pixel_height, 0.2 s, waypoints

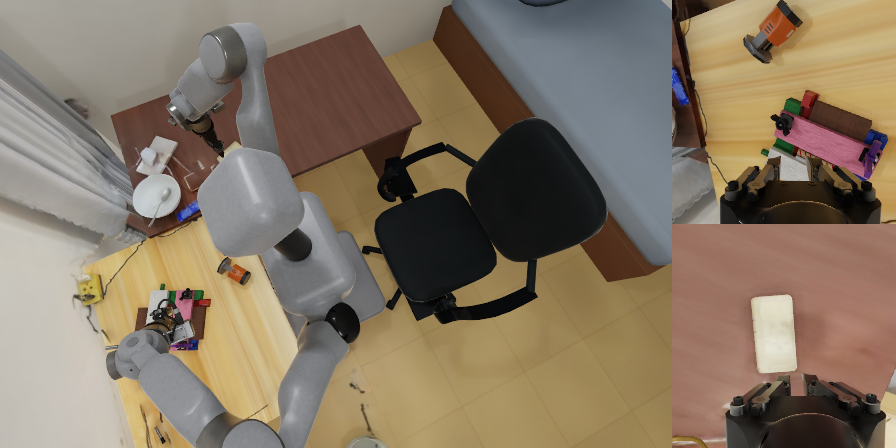R -437 1104 632, -1 100 -3, 73 -2 -68, 13. L -484 996 41, -27 91 31, 28 39 -88, 27. Camera 1188, 0 95 31, 100 0 0

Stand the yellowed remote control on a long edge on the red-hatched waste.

R227148060502498499501 L172314191500500500501
